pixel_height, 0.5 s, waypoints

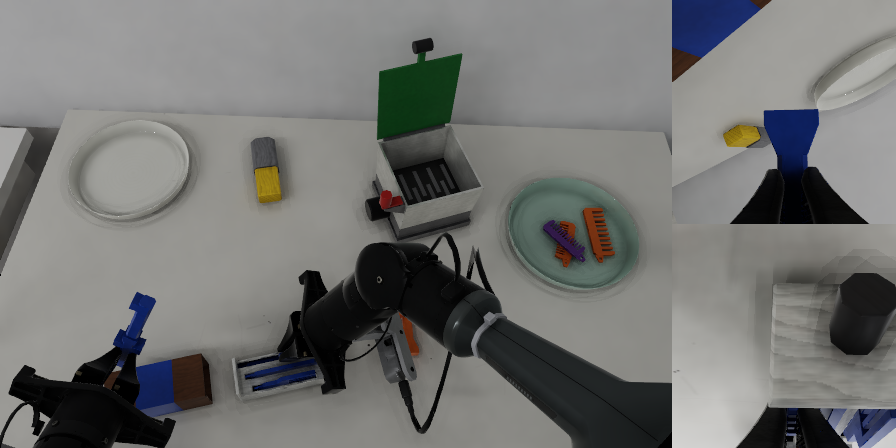R -57 649 198, -57 81 -13, 22 0 -98, 9. L -221 545 158, -1 57 82, -88 -39 26, 12. Camera 688, 0 86 51, 100 0 0

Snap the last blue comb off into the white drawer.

R296333083500506504527 L190344136495508495488
